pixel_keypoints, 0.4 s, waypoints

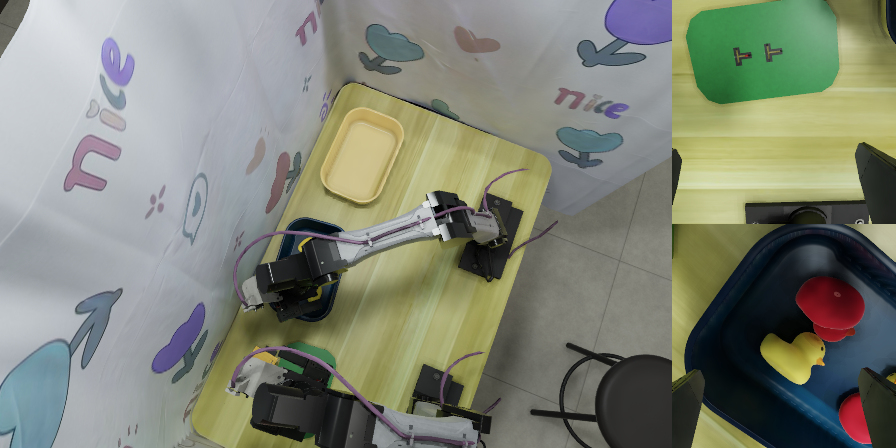R -91 155 1221, -39 43 81, -39 -88 28, 78. L -75 307 991, -46 3 89, 38 -90 23, 87. Camera 1348, 0 -23 -97

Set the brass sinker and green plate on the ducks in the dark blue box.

R451621508453695488415654479 L488777500
